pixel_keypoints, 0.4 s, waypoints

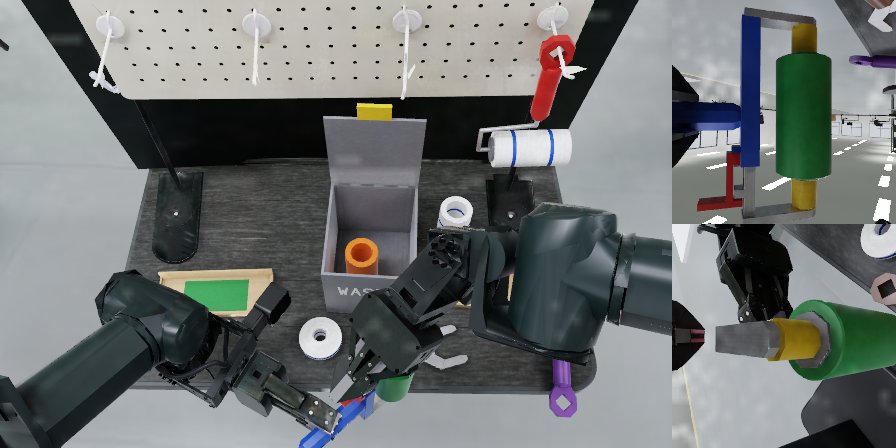R 10 181 632, -53 75 39, 64 66 -40, 0. L -11 247 715, 87 41 -26, -1 -51 -86, 22. Camera 865, -5 -52 -85

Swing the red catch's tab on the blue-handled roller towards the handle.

R562655528497753526507774526 L412726501491792514492797487
